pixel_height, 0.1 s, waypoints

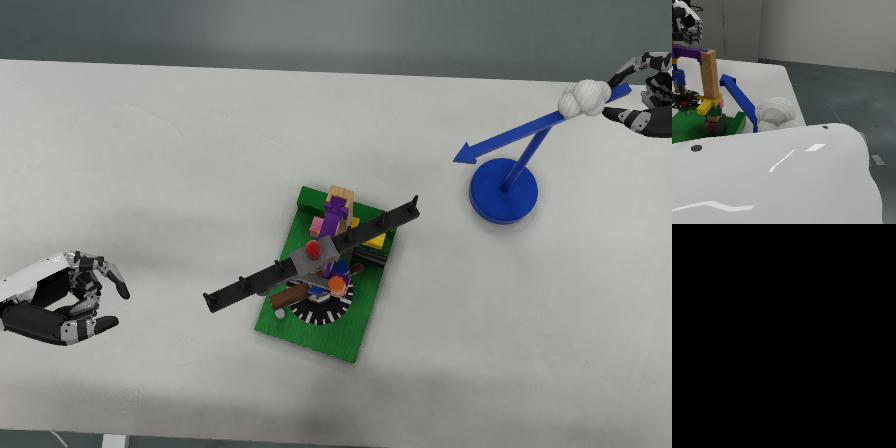R 299 689 359, -93 30 22, 18 -15 97, 23, tips -42 131 183, -42 175 195, -48 131 147, -67 136 137, -87 143 129. L -230 731 134, 98 -5 -21, 21 32 92, 24, tips 18 112 196, 17 171 199, 28 130 154, 49 134 148, 71 139 144. Camera 956, 0 96 30, 100 0 0

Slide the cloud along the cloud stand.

R564115267500500500506t500501500i500499500 L119308225500500500505t500501500i500499500m500500500
